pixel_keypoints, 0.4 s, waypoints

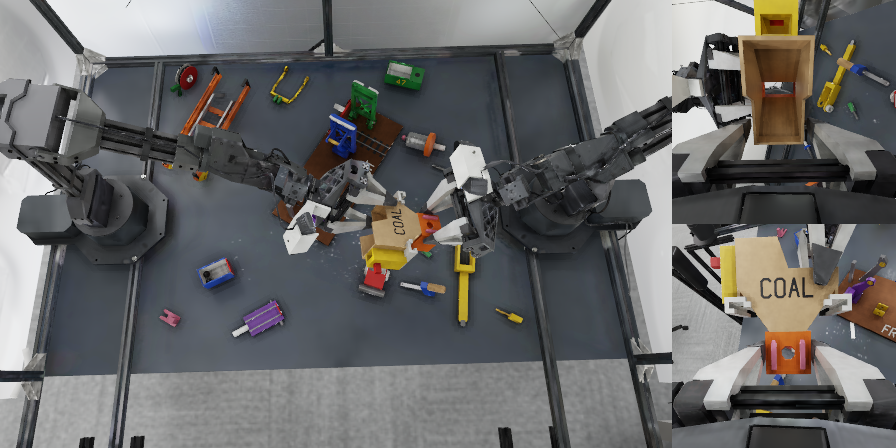R 156 6 762, -77 39 51, -9 -85 51, 44. L 77 -24 768, 92 32 22, -36 51 78, 61. Camera 968, -1 -30 -95

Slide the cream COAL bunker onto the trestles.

R659462500593513515590498486 L482444500536499502559458497
